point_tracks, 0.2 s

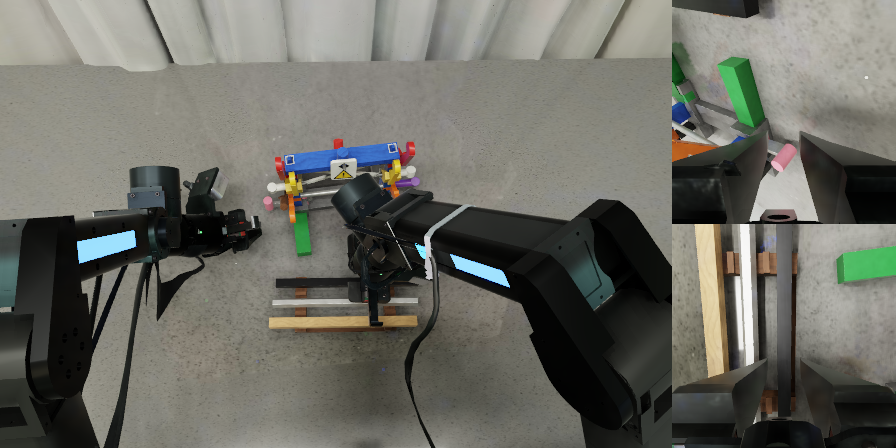R 33 87 742, -19 37 91, -1 -93 38, 29. L -137 17 759, 54 0 84, -83 17 54, 23. Camera 761, 0 -38 -93
0: (377.9, 255.4, 0.633)
1: (357.5, 294.4, 0.732)
2: (356.5, 264.4, 0.751)
10: (191.4, 236.0, 0.658)
11: (241.6, 236.4, 0.771)
12: (260.9, 232.2, 0.748)

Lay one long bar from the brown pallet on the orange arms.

0: (376.2, 256.9, 0.640)
1: (356.0, 294.8, 0.740)
2: (355.0, 265.3, 0.758)
10: (191.5, 236.1, 0.658)
11: (241.5, 236.5, 0.771)
12: (261.1, 232.2, 0.747)
